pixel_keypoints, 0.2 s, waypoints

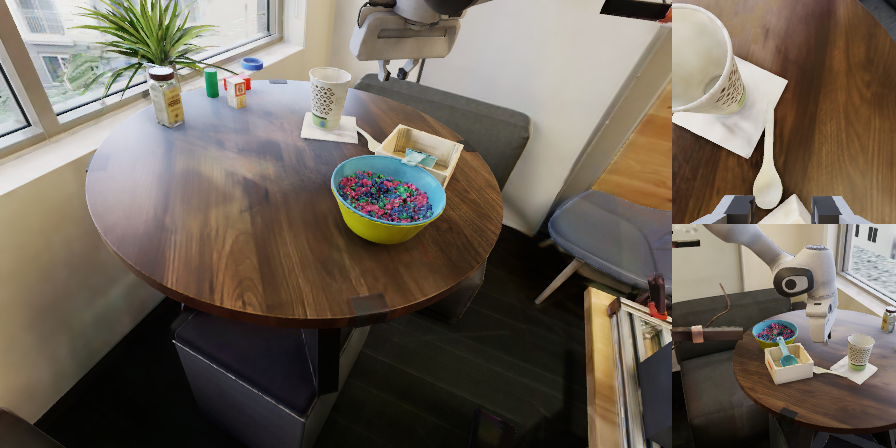R 110 -286 678, -18 62 76, 90 -21 39, 28. Camera 373, 12 -74 -66

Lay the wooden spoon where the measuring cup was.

R579173500545276499569275502
